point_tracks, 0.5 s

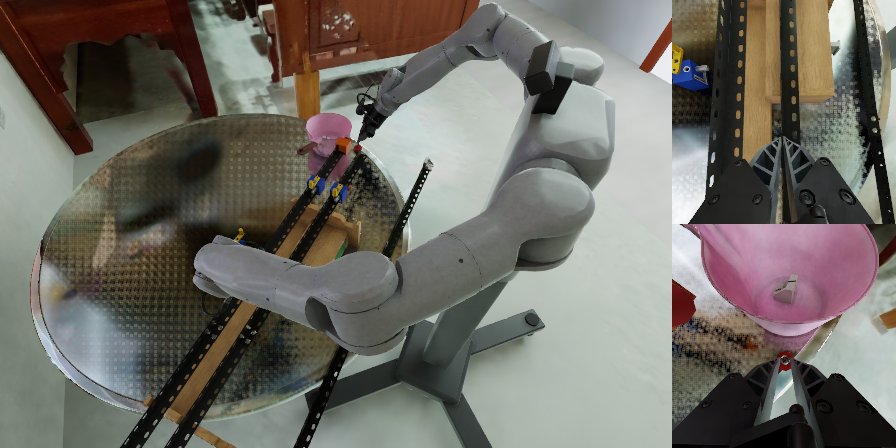R 85 -309 1383, -45 51 73, 12 -78 62, 12. L -171 176 925, 14 37 92, 90 34 -27, 2. Camera 940, 0 -62 -78
0: (377.1, 115.3, 1.295)
1: (359.1, 141.8, 1.373)
2: (359.9, 136.2, 1.392)
10: (248.4, 285.3, 0.815)
11: (269.4, 298.0, 0.922)
12: (261.7, 294.5, 0.928)

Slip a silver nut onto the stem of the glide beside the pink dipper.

0: (377.3, 116.7, 1.300)
1: (359.6, 142.0, 1.381)
2: (360.0, 138.5, 1.394)
10: (248.4, 285.3, 0.815)
11: (269.1, 297.9, 0.922)
12: (262.1, 294.7, 0.928)
